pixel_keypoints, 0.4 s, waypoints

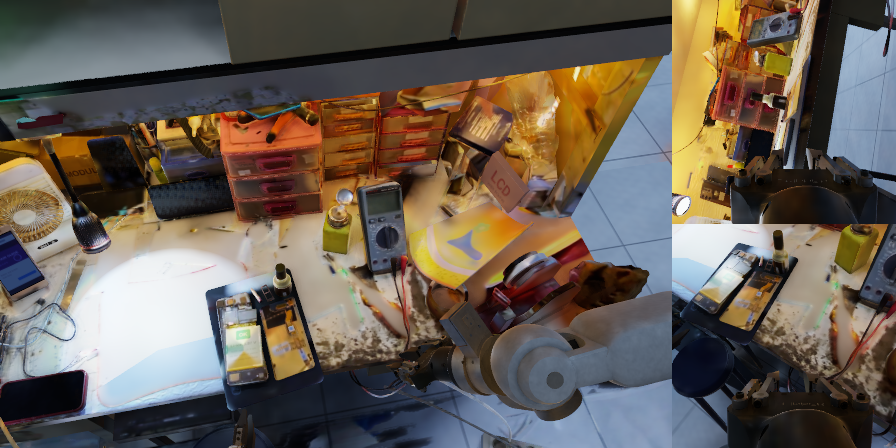R 102 231 837, -44 21 87, 72 -50 48, 29. L -156 343 874, 2 -77 64, 21 63 75, 28. Camera 923, 0 -56 -83

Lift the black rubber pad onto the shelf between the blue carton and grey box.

R604708500551717501568692499 L405882517416792505412784506
